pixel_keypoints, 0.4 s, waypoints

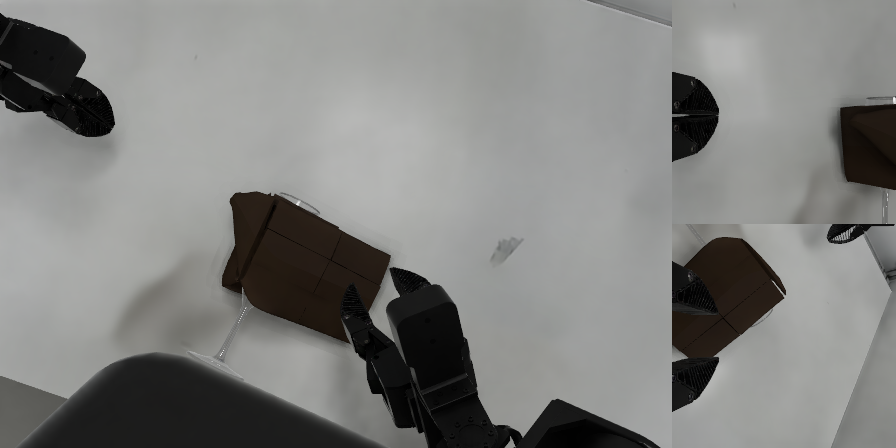R 42 67 805, -27 -50 82, 93 -35 10, 38. L -276 -119 929, 38 35 86, -44 88 -16, 0. Camera 966, 0 -18 -98

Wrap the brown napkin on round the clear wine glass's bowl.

R600724501538627509586599504 L192269500
